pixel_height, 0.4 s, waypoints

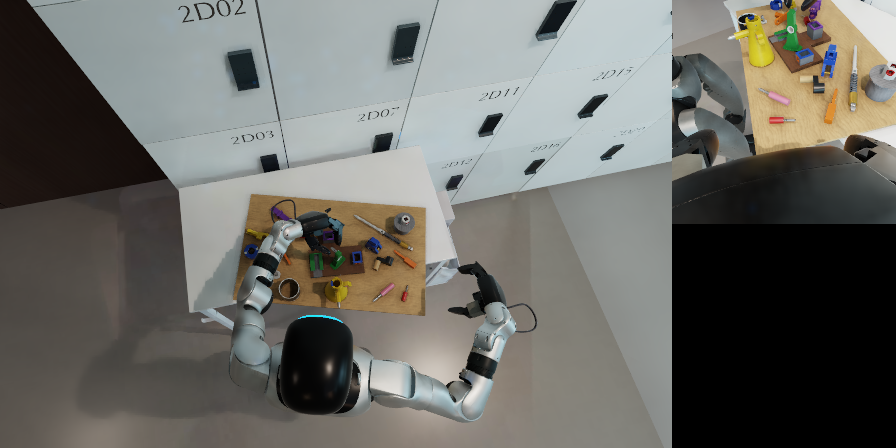R 316 1024 223, -79 57 21, 31 8 95, 95, tips -32 27 135, -36 137 126, -55 42 57. L 6 1072 349, 59 50 -63, 74 -1 68, 26, tips 26 65 128, 31 100 127, 56 43 50. Camera 1181, 1 93 36, 100 -1 0

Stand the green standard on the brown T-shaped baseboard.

R455289157500500500500 L338255094499495500506t500500500i500500500
